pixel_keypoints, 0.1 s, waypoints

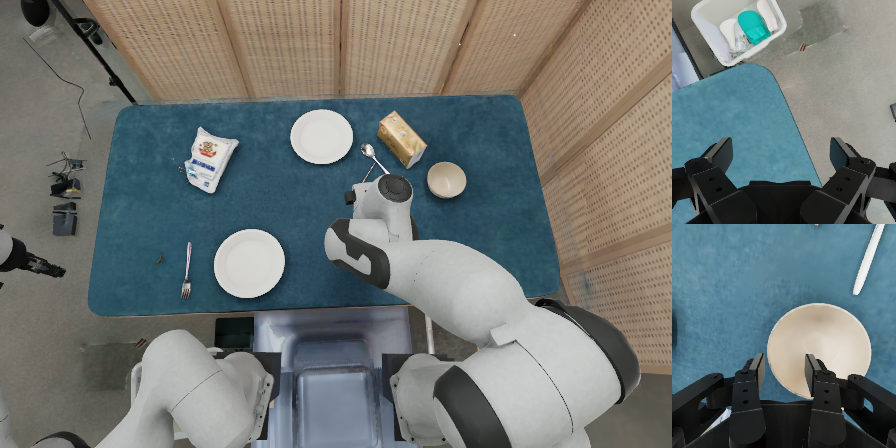R 53 43 1030, -19 35 92, 96 -11 24, 36. L -709 104 922, -1 33 94, -94 -32 10, 85. Camera 1107, 1 -32 -95

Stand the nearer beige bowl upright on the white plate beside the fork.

R547494490526519494544516490 L173545501193553501230574501
